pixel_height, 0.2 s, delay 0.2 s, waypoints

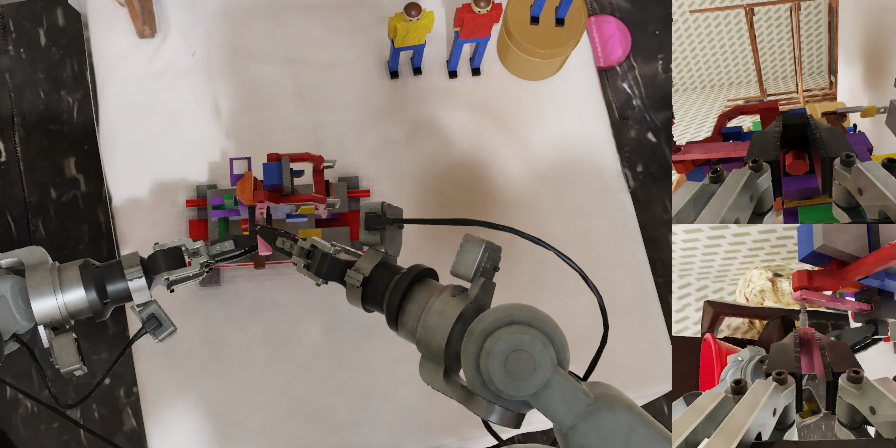R -69 1088 259, -77 46 45, 53 85 5, 12. L -90 1176 273, 95 7 31, -8 100 2, 16. Camera 1359, 0 97 24, 100 0 0

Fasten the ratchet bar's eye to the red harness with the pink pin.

R269233268502500499488 L255241182500500501484
